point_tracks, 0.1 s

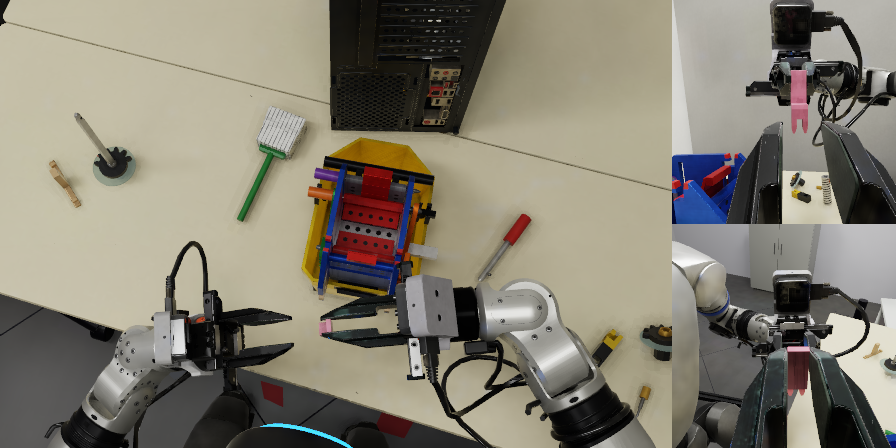R -2 94 659, -99 10 9, -8 -97 24, 11. L -53 106 694, 89 -19 -42, 9 97 -24, 22. Camera 942, 0 -32 -95
0: (463.9, 313.9, 0.649)
1: (335.2, 342.6, 0.656)
2: (332.5, 308.9, 0.663)
10: (183.5, 346.5, 0.744)
11: (283.1, 354.3, 0.689)
12: (280.0, 311.3, 0.699)

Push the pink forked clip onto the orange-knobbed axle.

0: (463.8, 313.7, 0.649)
1: (334.6, 336.4, 0.657)
2: (332.9, 314.8, 0.662)
10: (183.7, 348.5, 0.744)
11: (285.2, 355.7, 0.691)
12: (282.1, 313.7, 0.701)
